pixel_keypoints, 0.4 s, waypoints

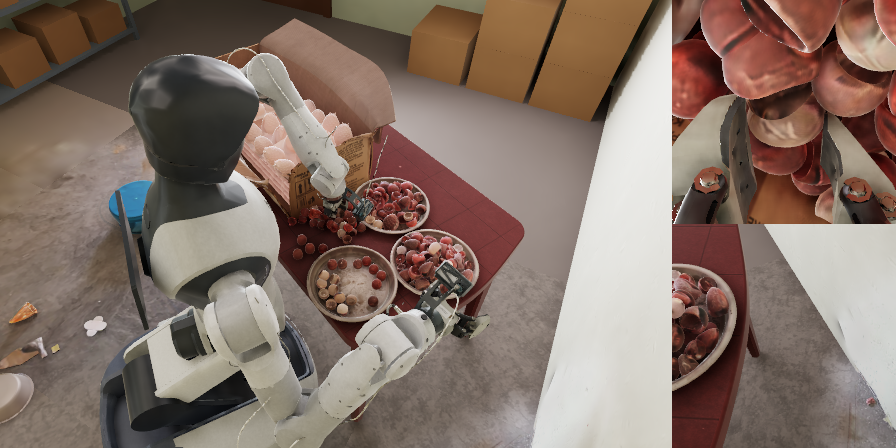R 279 164 970, 76 -26 59, 60 61 -51, 126. L 0 -41 1494, 7 41 91, -52 79 -32, 32. Camera 1123, 0 -66 -75

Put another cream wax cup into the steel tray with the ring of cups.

L495442459496475464501465460
